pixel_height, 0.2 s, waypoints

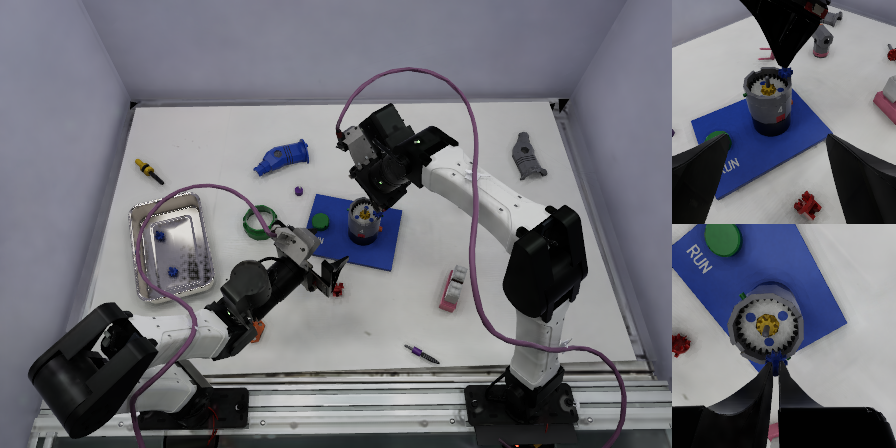R 84 824 519, -31 90 31, 70 0 71, 6. L -12 811 416, 69 0 73, 73 0 -69, 82. Camera 969, 0 87 50, 100 -1 0

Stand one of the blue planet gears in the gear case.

R372201149505496505494 L328246157500500500501
